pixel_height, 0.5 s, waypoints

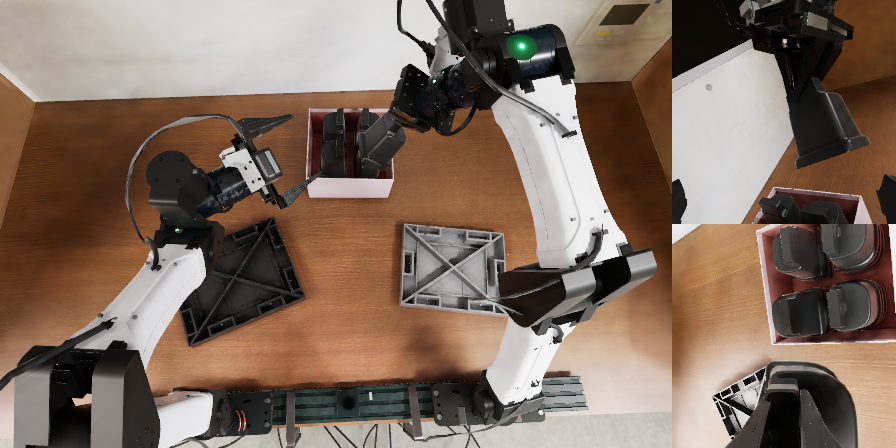R 94 494 388, -48 82 30, 83 54 -13, 12. L -59 481 319, 87 -4 50, 47 44 -77, 94. Camera 794, -1 93 37, 100 1 0

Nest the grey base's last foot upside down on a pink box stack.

R368118231537498431488 L299147312497500499501
